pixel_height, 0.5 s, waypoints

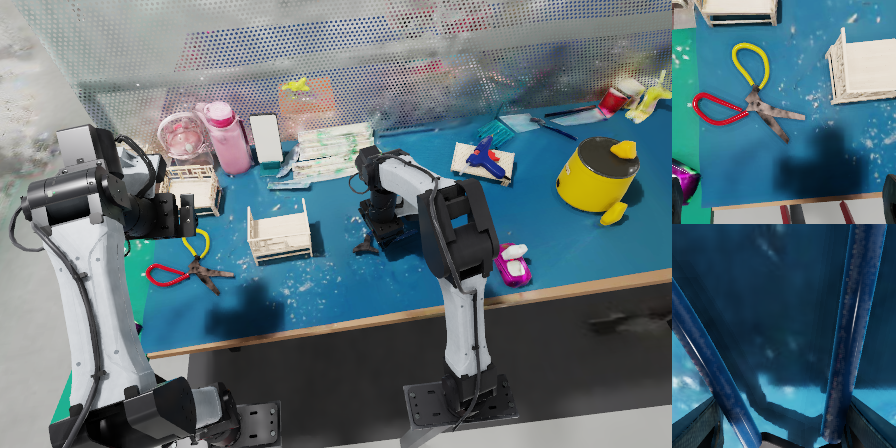R 85 819 526, -1 100 0, 40 0 -92, 59. L -304 542 377, -3 87 48, 100 -1 9, 98. Camera 847, -2 83 56, 100 2 0

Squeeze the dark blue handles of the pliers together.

R378239015499504499464 L164223304
